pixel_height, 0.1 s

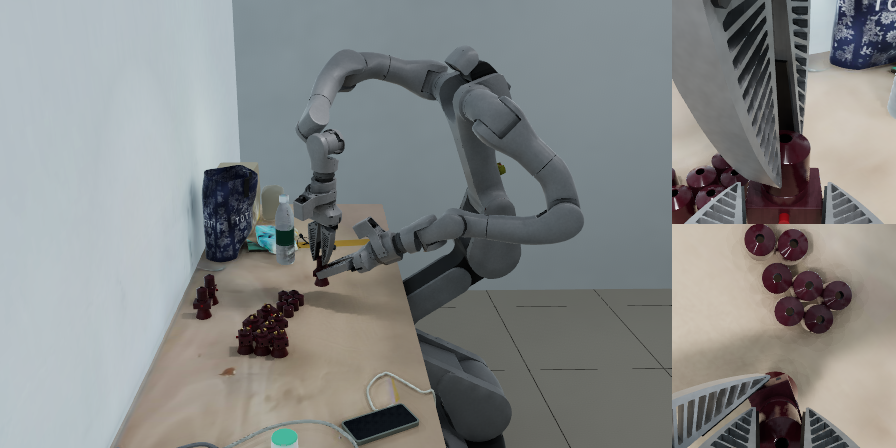R -44 726 1712, -4 100 9, -72 -9 69, 27. L -29 766 1711, -81 48 34, 39 0 92, 49. Camera 853, 0 34 94, 100 0 0

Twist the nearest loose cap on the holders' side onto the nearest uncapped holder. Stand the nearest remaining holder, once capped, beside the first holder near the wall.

R322258127500500499515 L326272083500500499471
